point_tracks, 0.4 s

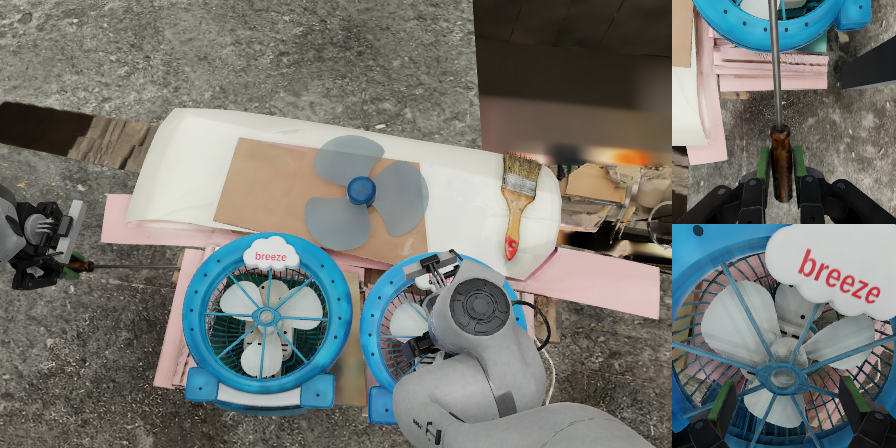R 179 184 1119, 4 26 96, 93 -37 6, 86. L -397 62 1038, 30 41 86, -12 91 -39, 19. Camera 1261, 0 -40 -92
0: (456.4, 329.4, 1.003)
1: (417.1, 350.8, 1.115)
2: (477.0, 325.6, 1.122)
10: (14.3, 233.2, 0.935)
11: (67.1, 277.5, 1.031)
12: (74.1, 253.1, 1.046)

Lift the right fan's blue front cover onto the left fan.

0: (453.1, 327.4, 1.009)
1: (414.1, 349.0, 1.122)
2: (474.3, 325.1, 1.128)
10: (14.4, 233.2, 0.935)
11: (68.8, 271.6, 1.034)
12: (72.5, 258.9, 1.042)
